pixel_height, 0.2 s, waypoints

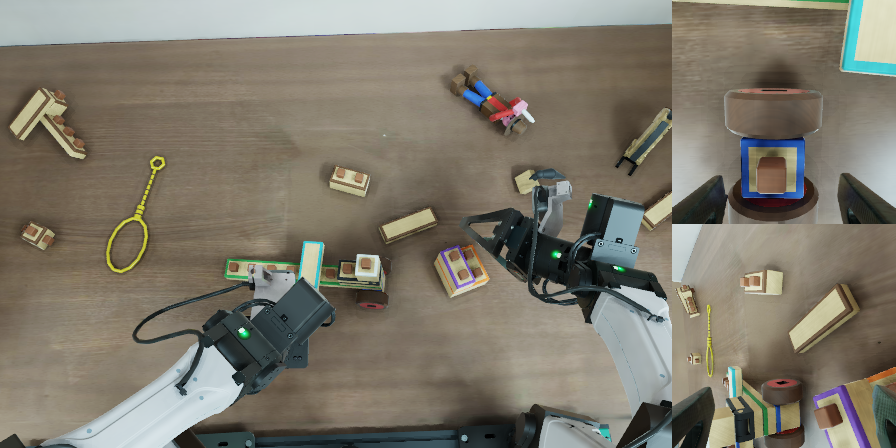R 214 777 274, -68 55 49, 57 81 -11, 74. L -87 836 136, 0 96 26, 100 0 -1, 53. Camera 896, 0 94 35, 100 0 0

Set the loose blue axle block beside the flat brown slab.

R481235119500500500501 L276336044499501501501
